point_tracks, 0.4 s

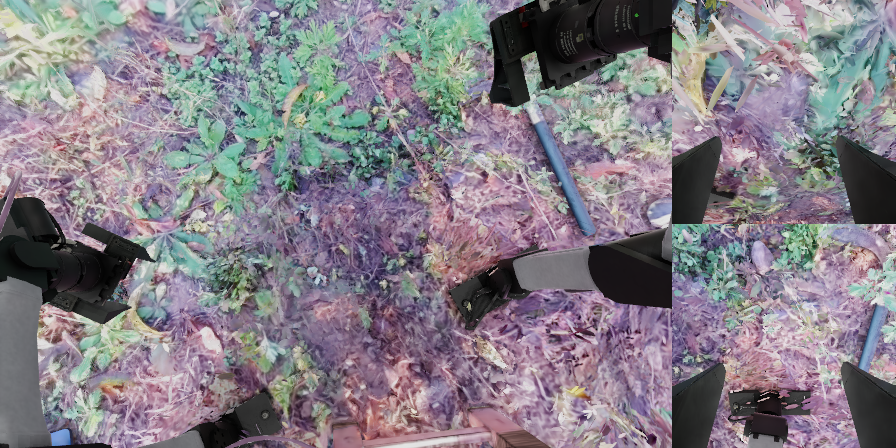R 255 -197 495, -20 -24 95, 90 -43 8, 87. L -362 103 651, -6 15 99, 40 -90 17, 86. Camera 940, -1 -17 -99
0: (602.0, 63.6, 0.381)
1: (489.3, 95.4, 0.491)
2: (556.8, 63.6, 0.499)
10: (94.1, 281.9, 0.533)
11: (148.2, 254.5, 0.660)
12: (119.2, 309.6, 0.643)

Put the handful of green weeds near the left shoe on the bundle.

0: (602.0, 63.6, 0.381)
1: (489.3, 95.3, 0.491)
2: (556.8, 63.5, 0.499)
10: (140.2, 279.1, 0.523)
11: (183.2, 249.9, 0.650)
12: (153.4, 305.6, 0.632)
